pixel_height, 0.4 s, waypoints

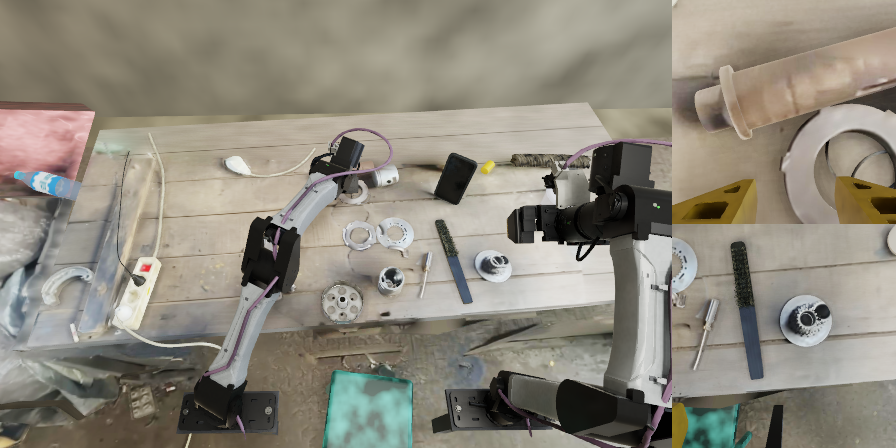R 376 587 356, 0 89 46, 100 0 1, 94. L -3 832 669, -1 78 62, 100 1 0, 34. Camera 898, -1 85 53, 100 1 0

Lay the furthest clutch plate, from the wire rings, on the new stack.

R544228312500500500501 L340181064503498499501
